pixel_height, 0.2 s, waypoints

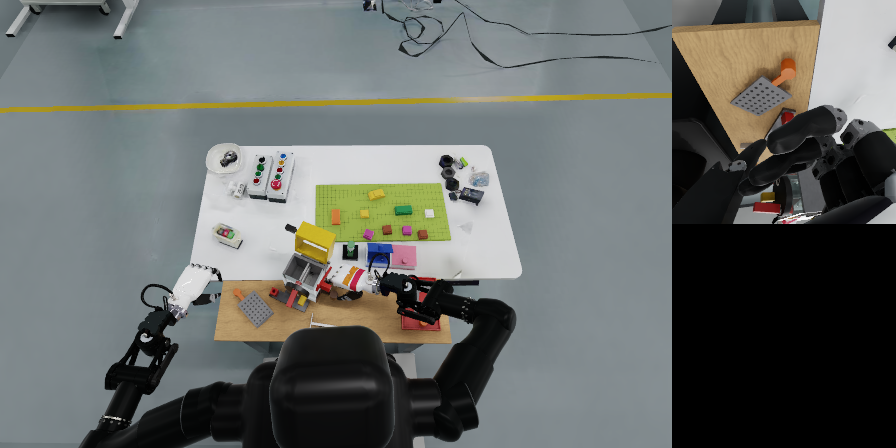R -4 1106 301, -57 67 -48, -79 -27 55, 34, tips -71 110 181, -80 172 201, -69 120 145, -87 120 134, -108 124 126. L -352 1038 305, 55 83 9, 1 -11 99, 34, tips -1 138 172, 4 196 183, 17 143 132, 32 153 122, 53 161 116. Camera 1193, 0 89 45, 100 0 0

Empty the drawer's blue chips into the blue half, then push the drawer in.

R334295087500499500506t500501500i500499500 L219287156499501500503t500501500i500499500r500500500
